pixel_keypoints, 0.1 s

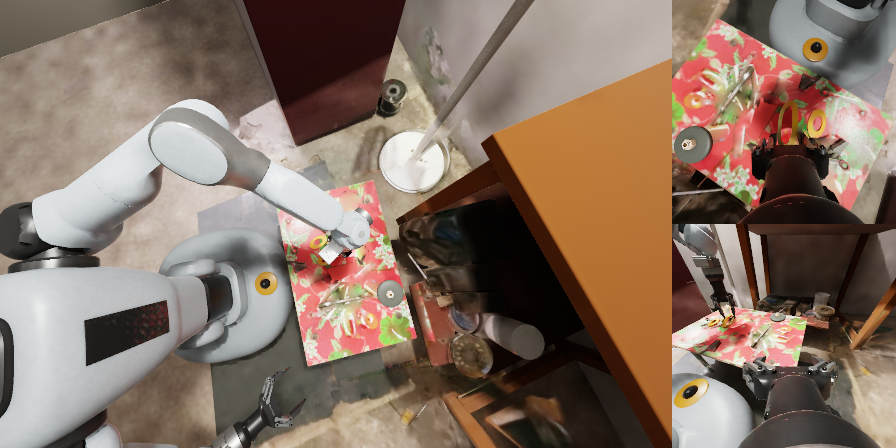R -119 501 685, 70 -31 64, 50 86 -13, 102. L 0 100 821, -12 28 95, -71 -70 11, 46. Camera 888, 0 -15 -99

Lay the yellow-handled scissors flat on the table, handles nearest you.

L503536501496542497499548502
